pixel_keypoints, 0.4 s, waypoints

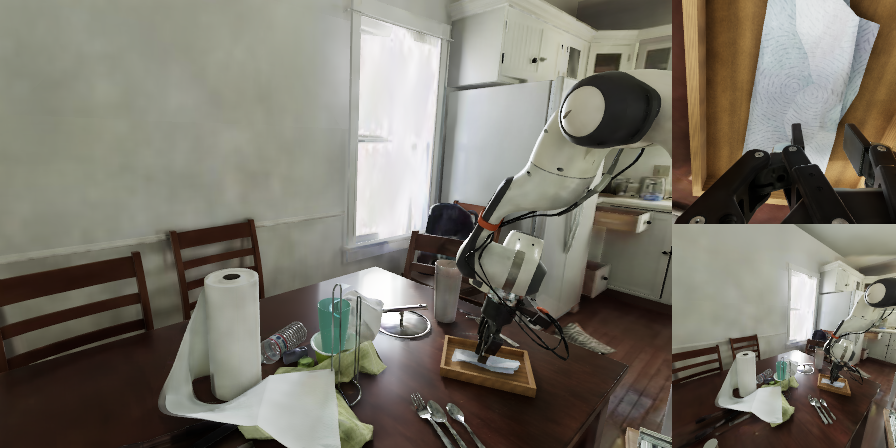R 387 348 942, -21 94 26, -20 22 -95, 33. Camera 584, 1 -98 -22

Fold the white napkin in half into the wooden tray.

R659583473647636492655663443
